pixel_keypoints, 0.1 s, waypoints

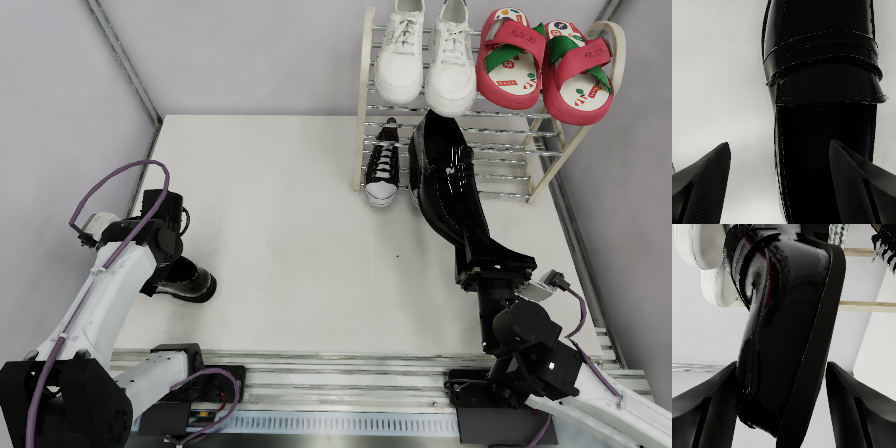R 234 22 689, 7 -88 46, 1 46 89, 49. L -383 97 797, -66 22 72, 27 -82 50, 57. Camera 861, -1 -51 -86

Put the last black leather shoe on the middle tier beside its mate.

R640610495636506521632516467 L334560510330557515312600520
